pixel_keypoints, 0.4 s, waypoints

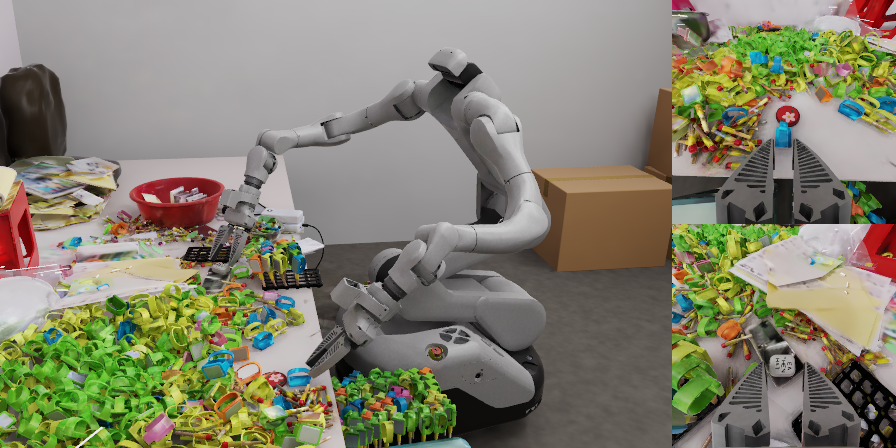R -347 107 2017, -34 92 -17, -82 -20 54, 67. L -49 317 1465, -69 70 15, -15 -34 93, 33. Camera 839, 0 -94 -34

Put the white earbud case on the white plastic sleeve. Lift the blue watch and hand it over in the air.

R400507498398567496374556499 L509663501470706502474729498
